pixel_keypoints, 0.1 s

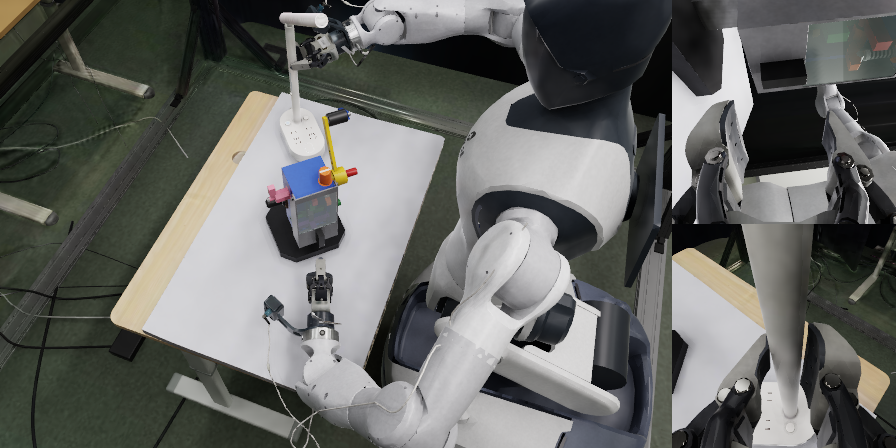R -108 -396 1445, -91 41 0, -35 -77 53, 23. L -36 94 1284, -3 -89 46, 6 -47 -88, 59. Camera 1244, 0 -54 -84

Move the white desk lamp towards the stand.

R500229498457263502455255493 L485642500484552498483576502
